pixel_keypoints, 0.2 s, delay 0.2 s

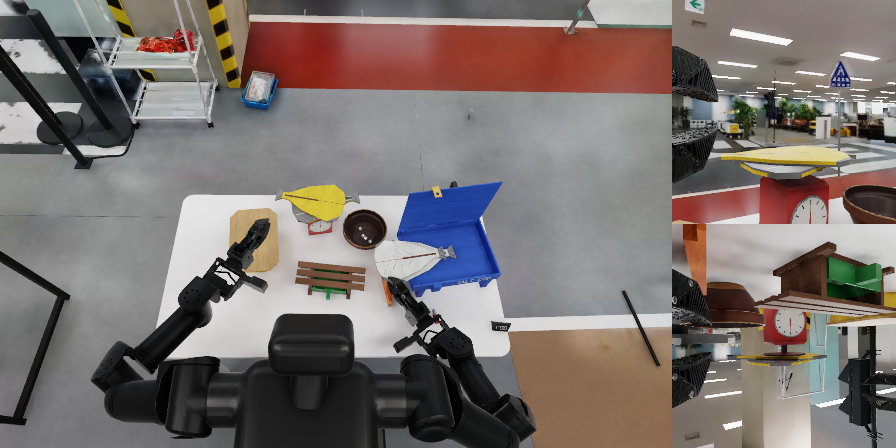R 183 189 1354, -56 -72 40, 2 -49 -87, 27. L -225 -5 1304, 50 -75 43, -2 49 87, 25. Camera 1374, 2 -49 -87

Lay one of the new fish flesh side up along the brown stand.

R576625502553584493554581510 L409541500432504503430491497
